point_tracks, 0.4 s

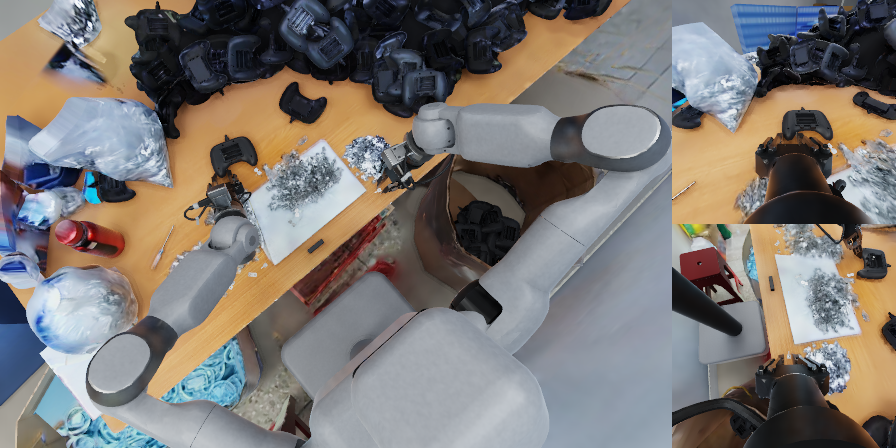R 117 -90 1191, -29 36 89, -51 -84 17, 17. L -305 -138 1215, -28 -57 77, 93 -36 8, 30. Camera 1906, 0 -20 -98
0: (399.6, 168.0, 1.085)
1: (384.3, 195.4, 1.188)
2: (376.8, 183.6, 1.194)
10: (226.2, 196.2, 1.123)
11: (230.7, 169.2, 1.217)
12: (212.8, 175.8, 1.213)

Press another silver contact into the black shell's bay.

0: (416.6, 160.0, 1.121)
1: (387.2, 192.1, 1.193)
2: (379.8, 180.3, 1.199)
10: (226.3, 196.2, 1.122)
11: (229.0, 169.8, 1.216)
12: (214.7, 175.1, 1.213)
